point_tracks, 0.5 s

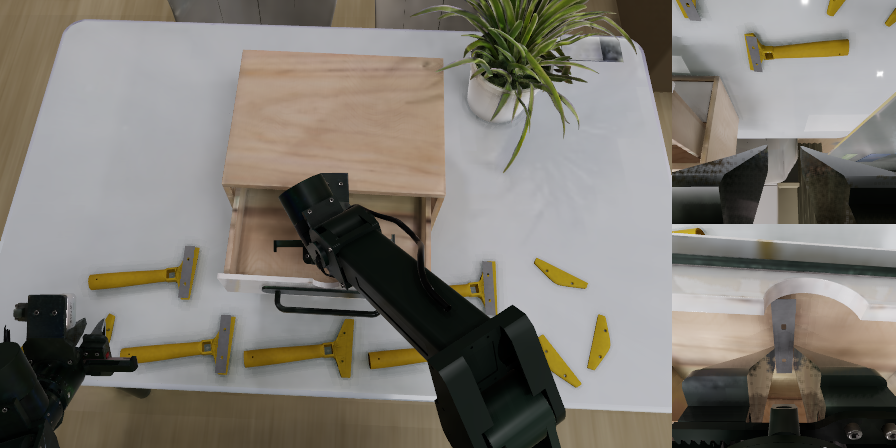R -2 29 865, 0 1 100, -100 1 0, 17. L -328 139 740, 1 -42 91, -100 -2 0, 24. Camera 969, -1 -39 -92
0: (334.2, 245.0, 0.745)
1: (346.5, 242.6, 0.865)
2: (323.0, 242.7, 0.865)
10: (48.8, 390.0, 0.631)
11: (75.2, 327.5, 0.740)
12: (108.2, 328.0, 0.740)

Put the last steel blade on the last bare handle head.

0: (334.4, 242.0, 0.734)
1: (344.4, 239.7, 0.854)
2: (325.1, 239.9, 0.854)
10: (48.8, 389.9, 0.631)
11: (75.4, 327.4, 0.740)
12: (107.9, 327.9, 0.740)
